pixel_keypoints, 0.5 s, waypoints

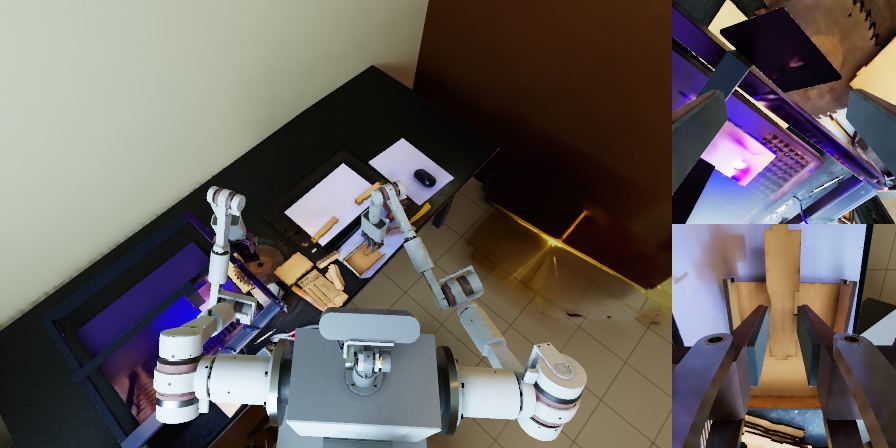R 128 84 1495, 2 52 85, 69 61 -39, 20. L -321 88 1376, 2 53 85, 100 2 -4, 78. Camera 1361, -1 -52 -85

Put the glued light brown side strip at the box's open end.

R537510503532531502538540504 L397512500
